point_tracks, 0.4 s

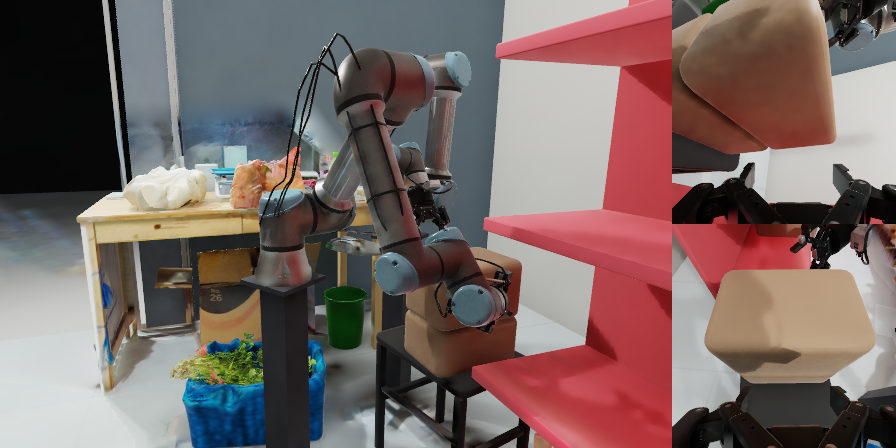R 299 49 1351, 20 95 -26, -92 8 -38, 87. L 400 186 1061, 49 11 86, 31 -95 -6, 87. Camera 557, 0 -98 -21
0: (422.7, 203.7, 1.382)
1: (446.4, 238.1, 1.372)
2: (417.6, 241.5, 1.330)
10: (490.8, 302.2, 0.958)
11: (507.1, 279.3, 1.058)
12: (492.5, 320.6, 1.064)

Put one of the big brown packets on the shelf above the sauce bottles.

0: (423.8, 211.8, 1.381)
1: (441.8, 246.9, 1.360)
2: (425.0, 248.9, 1.336)
10: (489.4, 299.5, 0.974)
11: (502.2, 286.9, 1.076)
12: (494.6, 308.3, 1.079)
